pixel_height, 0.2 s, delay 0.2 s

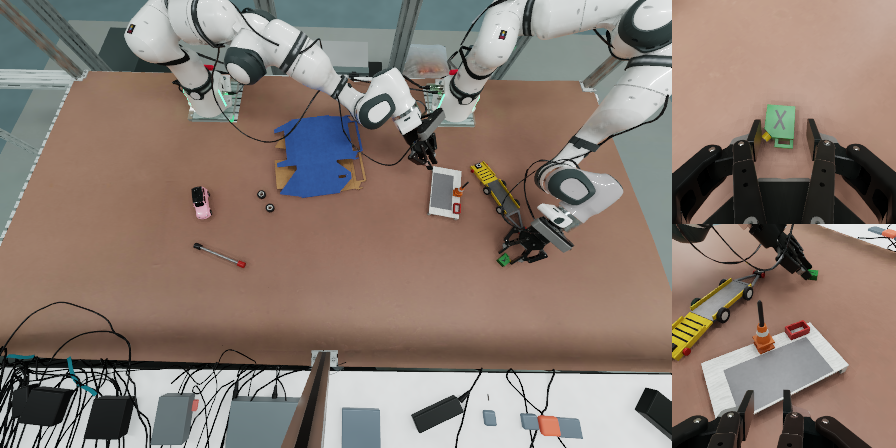R 349 819 503, 59 63 -50, -64 0 -77, 28. L 615 913 185, -55 69 -47, -66 -2 75, 49. Camera 932, 1 95 32, 100 -1 0

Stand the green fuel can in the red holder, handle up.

R432164114500500500499 L507257015501502497500
